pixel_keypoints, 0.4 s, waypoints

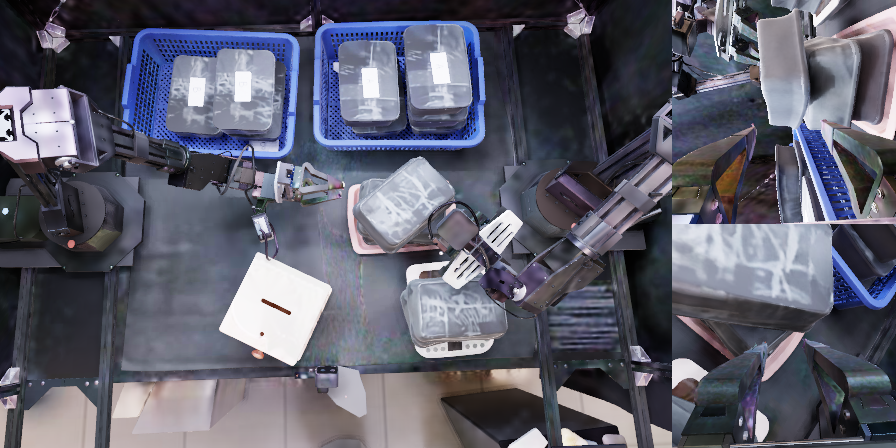R 209 -3 831, -27 -49 83, 65 -72 -22, 30. L 1 -62 852, 98 19 3, -6 16 99, 59. Camera 952, 1 -20 -98

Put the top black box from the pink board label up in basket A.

R651553500607511499624484501 L458439498518466502524450496
